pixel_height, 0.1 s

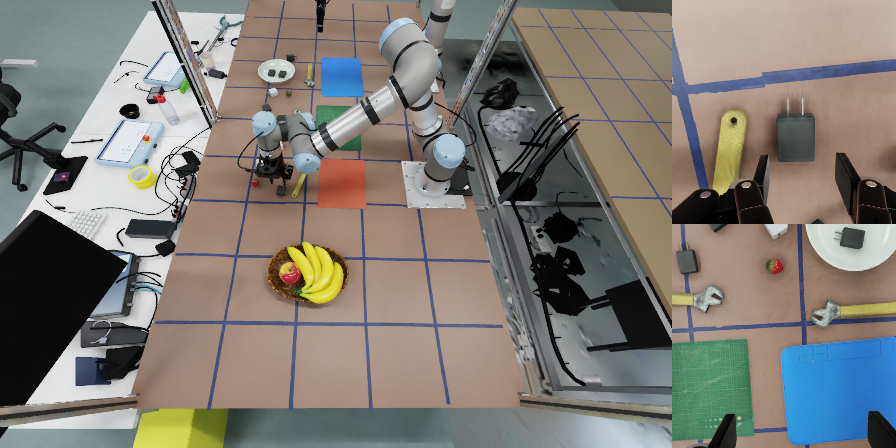R -45 679 1343, -4 100 3, 5 -3 100, 89. L -206 947 711, 0 100 0, -100 0 9, 49. Camera 1019, 3 88 48, 100 -3 0

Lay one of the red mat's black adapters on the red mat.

L279183064500500500499
